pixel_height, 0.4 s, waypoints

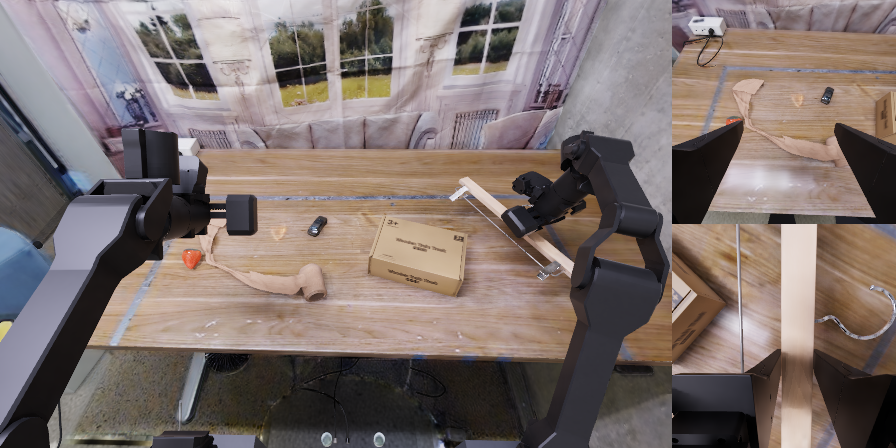R 428 553 508, -10 97 22, 91 0 42, 24. L -220 388 400, 1 67 74, 100 0 -2, 86. Camera 653, -1 72 69, 100 2 0

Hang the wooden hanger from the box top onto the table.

R532242035500520500476
